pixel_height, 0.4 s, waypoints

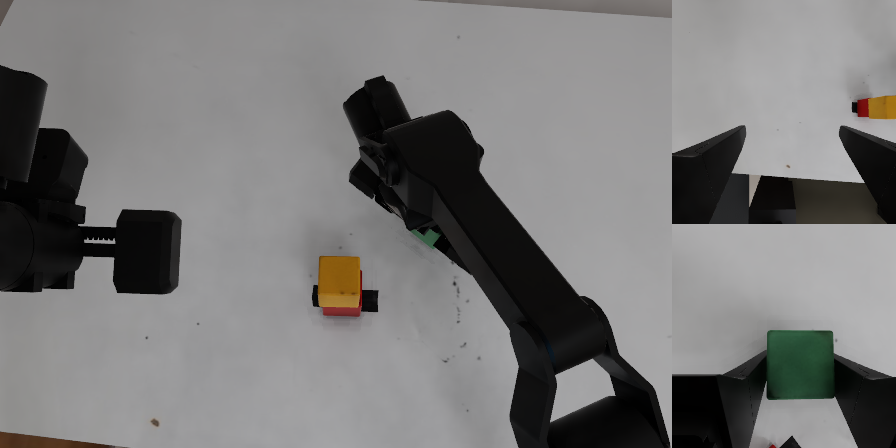R 121 604 303, 30 92 26, 73 -5 -68, 44. L -212 436 184, 2 93 37, 100 0 -4, 86. Camera 660, 0 90 44, 100 0 0

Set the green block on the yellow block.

R404236119500443501456 L097252224500500500500
